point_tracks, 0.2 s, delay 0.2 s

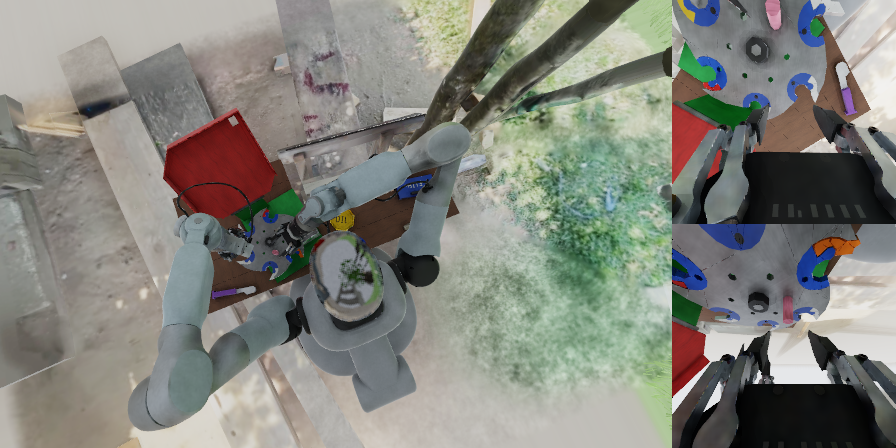R -207 88 1020, -60 50 62, 53 83 -15, 51. L -332 79 1019, 0 18 98, -35 92 -17, 59. Camera 1626, 0 -18 -98
0: (294.3, 232.6, 0.946)
1: (271.5, 240.7, 1.026)
2: (281.8, 258.0, 1.015)
10: (228.0, 242.4, 0.901)
11: (236.0, 257.4, 1.013)
12: (245.2, 236.1, 1.026)

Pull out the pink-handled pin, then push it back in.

0: (293.1, 235.1, 0.973)
1: (271.9, 244.2, 1.052)
2: (280.2, 258.1, 1.043)
10: (228.0, 242.5, 0.901)
11: (236.0, 257.6, 1.013)
12: (245.2, 236.0, 1.026)
